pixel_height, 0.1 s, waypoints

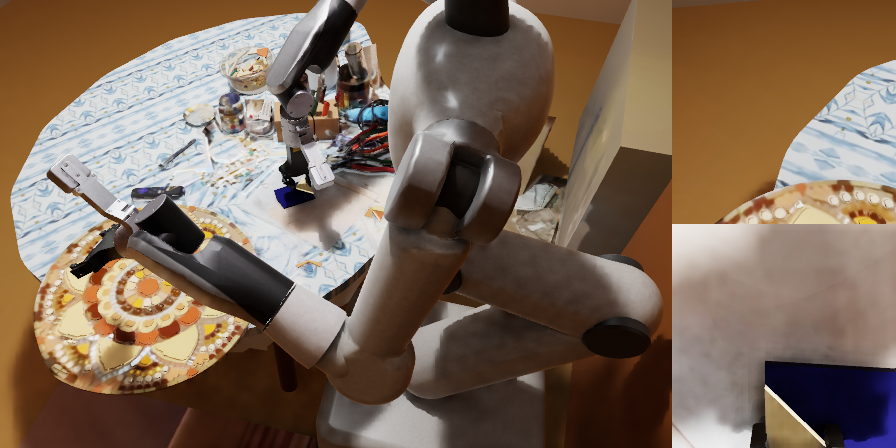R -84 901 872, 1 100 1, -89 1 -45, 31. L -420 741 555, -74 60 31, 39 1 92, 69. Camera 924, 0 77 64, 100 0 0

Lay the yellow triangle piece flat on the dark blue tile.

R301184020500499500491
